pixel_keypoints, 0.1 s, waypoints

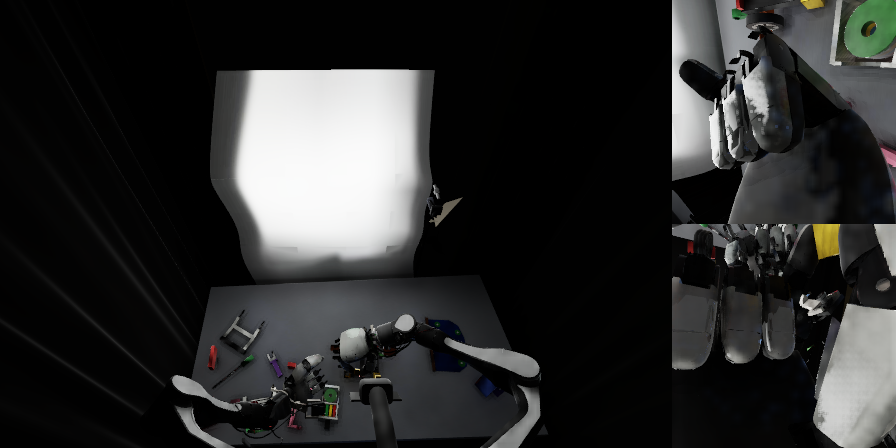R 66 460 1003, -5 98 19, 98 9 -19, 16, tips 32 95 73, 33 53 78, 25 75 10, 40 75 -2, 55 74 -17. L -51 426 1018, 22 -90 39, 21 43 88, 23, tips 35 -98 69, 35 -49 71, 16 -73 11, 31 -72 -4, 44 -72 -18. Camera 1193, -2 -71 -71

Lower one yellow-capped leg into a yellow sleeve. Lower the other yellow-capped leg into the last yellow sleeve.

R517673509511724506518726509t500501500i500499500 L468760506482698508478698499t500500500i500498499
